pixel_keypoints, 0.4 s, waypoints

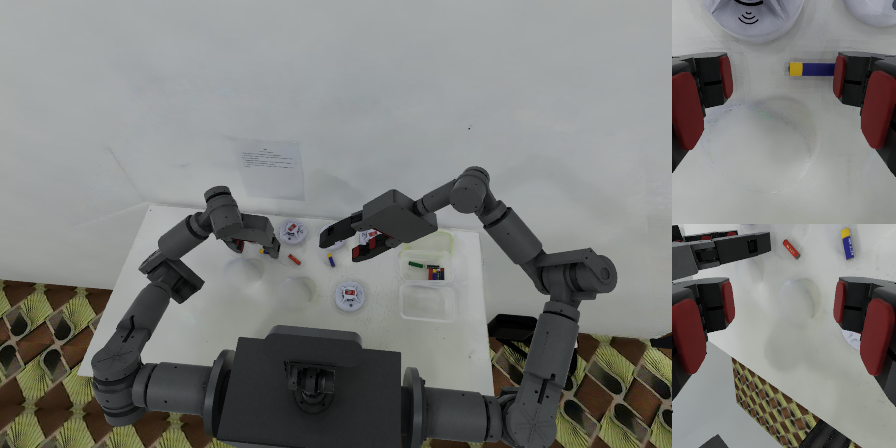R 15 70 1211, -66 38 65, 75 37 54, 106. L -270 87 1411, 4 35 94, 98 18 -10, 106. Camera 1271, 1 -53 -85

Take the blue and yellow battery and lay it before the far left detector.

R534514500490526502520545498 L414519498439540499404530498
